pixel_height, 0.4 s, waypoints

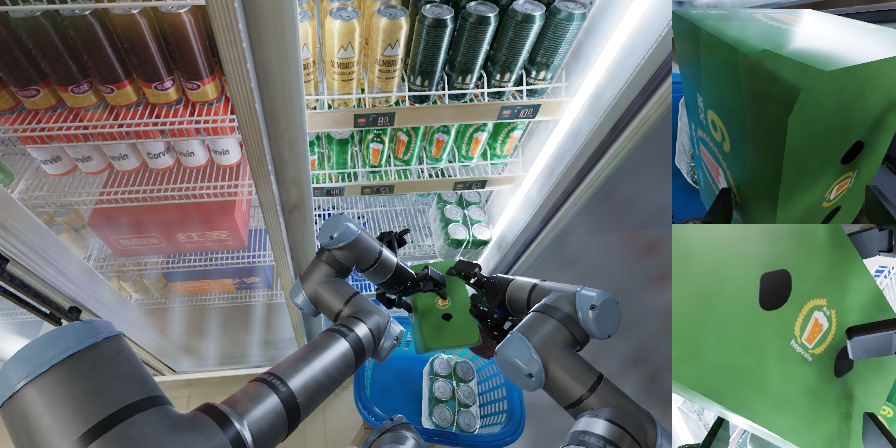R 290 742 380, -35 76 55, -64 -62 45, 88. L 212 754 336, 69 71 -16, 72 -69 4, 88. Camera 890, 0 80 60, 100 0 0

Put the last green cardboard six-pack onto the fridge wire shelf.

R454278150500504498500 L429297146525495503499
